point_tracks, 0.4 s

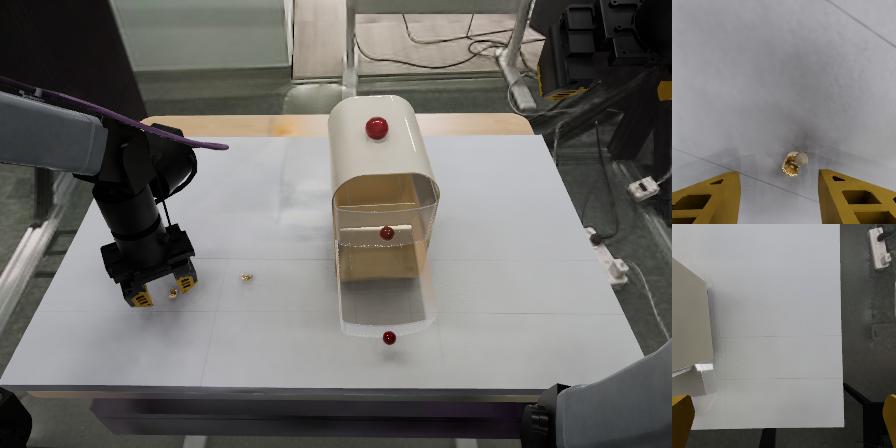R 260 -129 443, 4 26 96, 100 0 -4, 93. L -235 92 649, 0 70 71, 88 -34 33, 35. Camera 559, -1 -67 -74
0: (704.4, -6.7, 0.328)
1: (551.5, 87.4, 0.446)
2: (674.5, 86.3, 0.441)
10: (138.7, 230.1, 0.563)
11: (184.5, 283.3, 0.658)
12: (144.5, 298.7, 0.639)

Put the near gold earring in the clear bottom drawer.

10: (141.1, 228.5, 0.566)
11: (188.1, 279.2, 0.662)
12: (149.0, 294.4, 0.646)
